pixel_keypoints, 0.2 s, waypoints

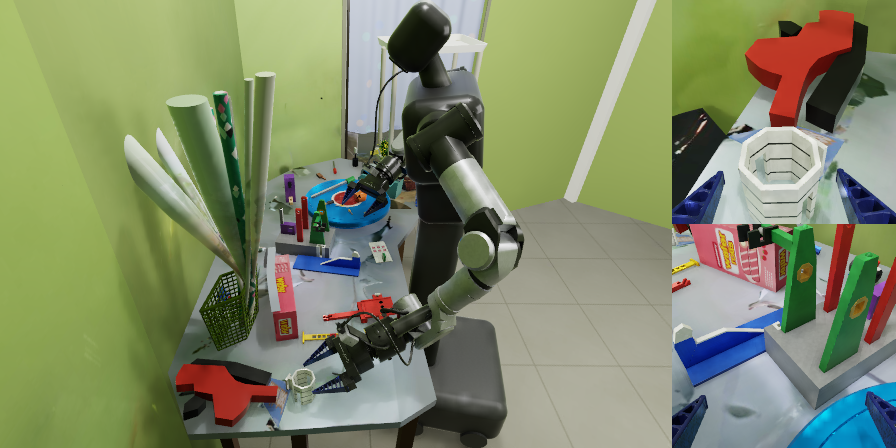R 64 -56 1419, -65 68 -33, -72 -41 56, 103. L -58 356 936, -91 39 -11, -33 -54 78, 74. Camera 886, 0 -82 -57

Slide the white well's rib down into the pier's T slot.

R539444500 L518697499466708496476755502
